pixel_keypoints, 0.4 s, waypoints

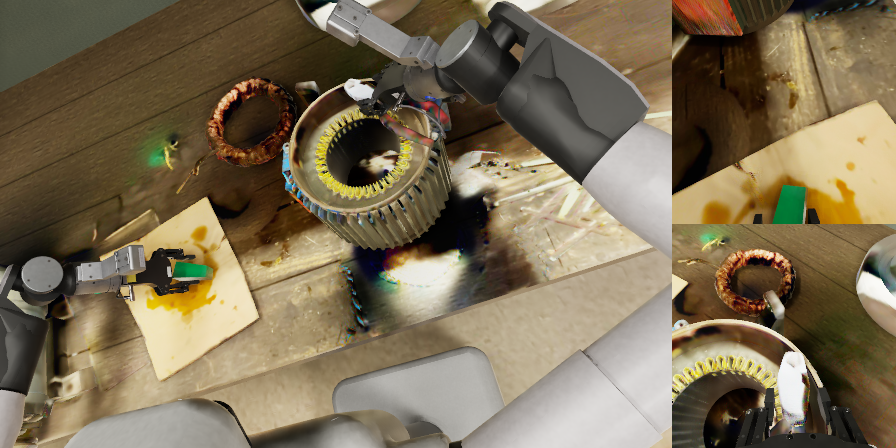R 57 -208 768, -37 -12 92, 53 -85 10, 41. L -296 93 985, 75 -1 66, 19 96 -20, 45. Camera 858, -31 -31 -90

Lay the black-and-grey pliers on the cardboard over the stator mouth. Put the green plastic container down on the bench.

R575286502533311505540296500 L293575500355576504353561495
